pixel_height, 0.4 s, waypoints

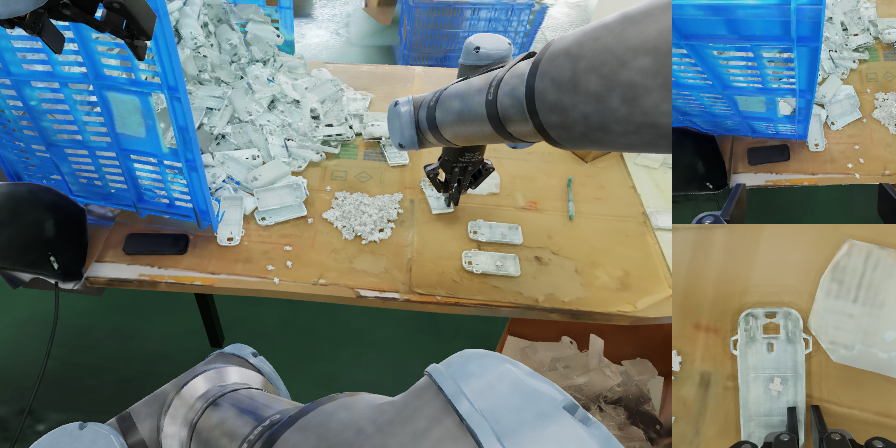R 231 694 740, -1 100 -1, 99 1 15, 13. L -248 273 521, 3 87 49, 99 3 -11, 88. Camera 714, 1 72 69, 100 -1 0

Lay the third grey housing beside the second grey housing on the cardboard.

R452199020500500500487
